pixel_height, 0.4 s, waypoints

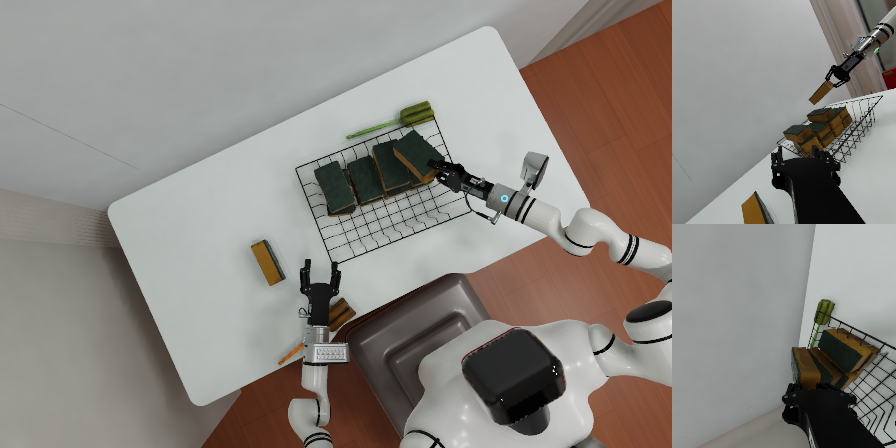R 214 1026 209, -81 36 46, 21 92 -34, 26. L -37 1093 -7, 6 7 100, 89 45 -8, 61. Camera 1225, 0 100 8, 100 0 0

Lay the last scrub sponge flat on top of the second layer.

R437164187508533499493 L299289093485462470501
